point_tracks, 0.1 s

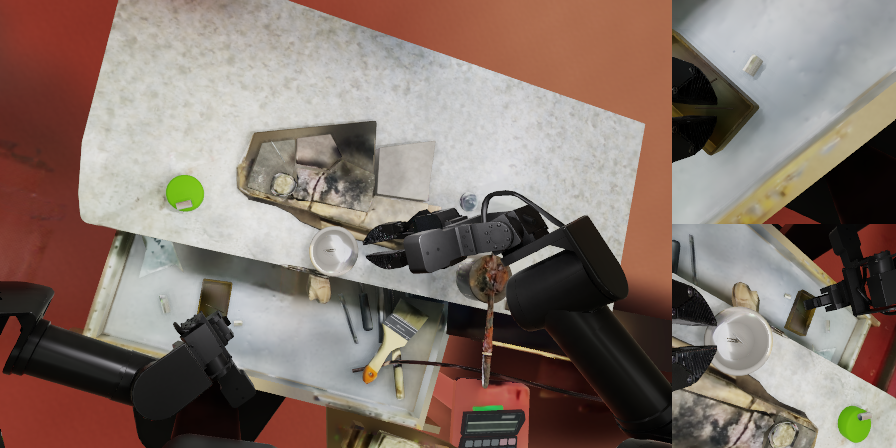R 63 40 782, -67 14 73, -23 -97 -3, 17. L -269 210 1002, -24 2 97, -82 53 -21, 10. Camera 860, 23 -2 -97
0: (433.9, 239.8, 0.694)
1: (376.9, 259.0, 0.782)
2: (371.7, 237.1, 0.781)
10: (208.1, 334.3, 0.886)
11: (203.4, 326.9, 0.999)
12: (215.7, 318.9, 1.006)

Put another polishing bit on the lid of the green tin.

0: (433.9, 239.9, 0.694)
1: (376.9, 259.1, 0.782)
2: (371.6, 237.0, 0.781)
10: (194.5, 331.1, 0.858)
11: (190.2, 323.7, 0.971)
12: (204.8, 315.7, 0.978)
